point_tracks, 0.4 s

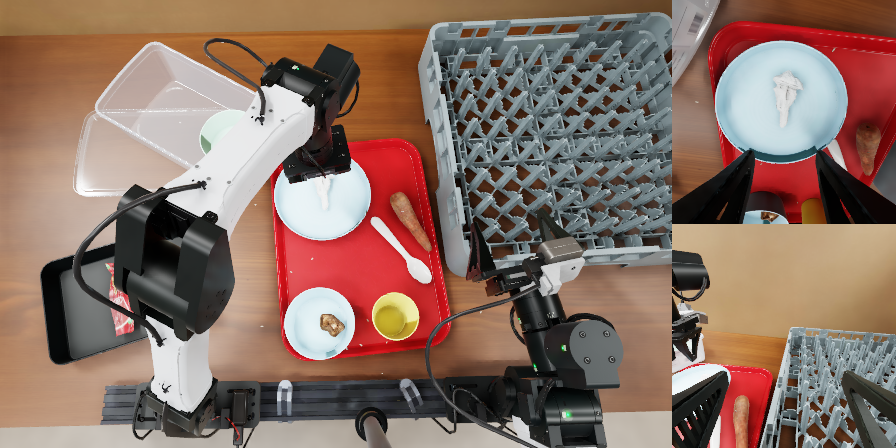R 242 0 596, -20 -94 29, 98 -20 5, 94. L -28 -89 727, 4 27 96, 98 -21 2, 51. Camera 789, 0 -30 -95
0: (538.4, 309.6, 0.561)
1: (469.9, 232.5, 0.593)
2: (548.1, 216.2, 0.598)
10: (312.6, 139.5, 0.611)
11: (339.7, 167.5, 0.727)
12: (298.9, 176.2, 0.726)

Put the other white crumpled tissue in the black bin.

0: (538.4, 309.6, 0.561)
1: (470.0, 232.4, 0.593)
2: (548.2, 216.2, 0.598)
10: (324.3, 134.8, 0.638)
11: (347.0, 162.4, 0.755)
12: (307.1, 170.5, 0.752)
